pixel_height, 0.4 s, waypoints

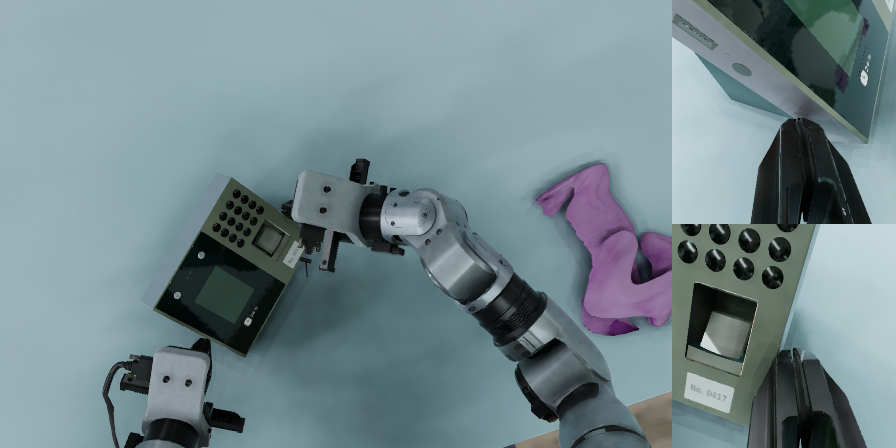R -48 803 165, -80 57 18, 19 -3 98, 0. L -139 809 18, 13 63 76, 98 3 -19, 0. Camera 847, 0 98 18, 100 0 0

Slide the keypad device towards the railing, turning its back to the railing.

R302215043496504503500 L219329043503502497500
